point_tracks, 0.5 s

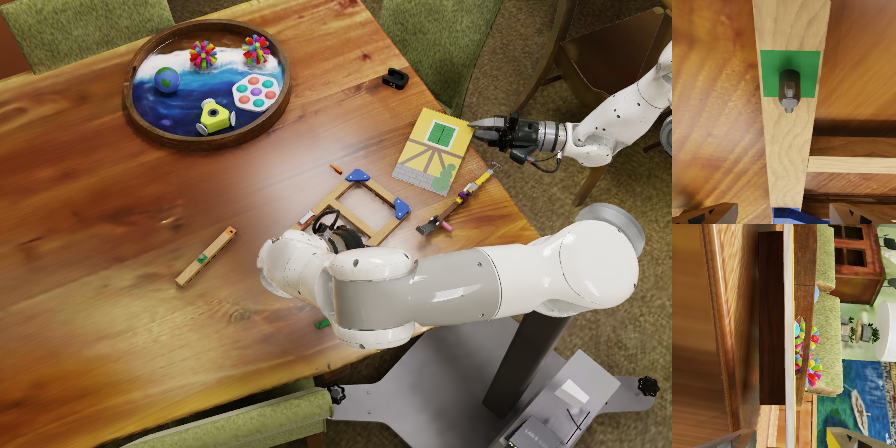R 333 -234 1518, -99 -13 11, -4 -44 -90, 24. L 63 35 1306, 48 -9 88, -74 -57 35, 32. Camera 1204, 0 -51 -86
0: (520.5, 134.5, 1.505)
1: (469.6, 134.2, 1.538)
2: (472.4, 123.8, 1.498)
10: (339.1, 247.5, 1.201)
11: (356.4, 233.6, 1.315)
12: (375.0, 247.9, 1.297)

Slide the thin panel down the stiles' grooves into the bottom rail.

0: (520.7, 134.0, 1.506)
1: (470.0, 133.2, 1.538)
2: (472.5, 123.6, 1.501)
10: (339.1, 247.5, 1.202)
11: (356.4, 233.6, 1.316)
12: (375.0, 247.9, 1.298)
